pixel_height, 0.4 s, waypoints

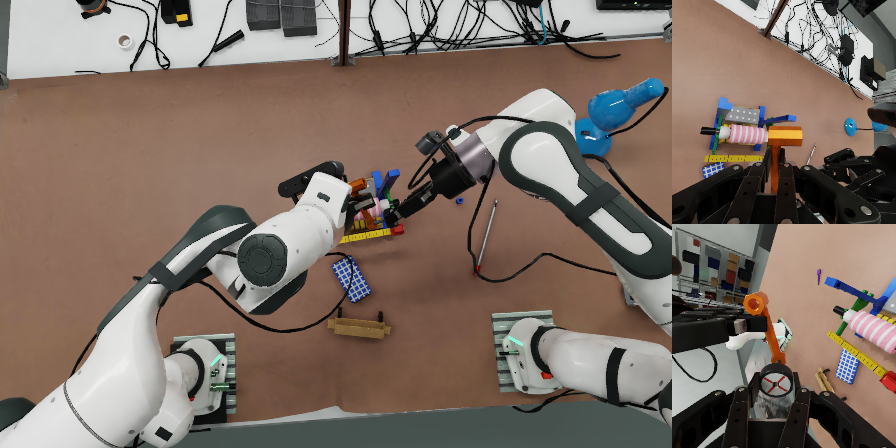R 122 758 126, -70 56 -44, 39 82 41, 44. L 43 750 154, 39 83 40, 84 -50 23, 14. Camera 1203, 0 99 14, 100 0 0

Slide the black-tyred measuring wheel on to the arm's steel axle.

R391217440499499500459 L357201453500500499486
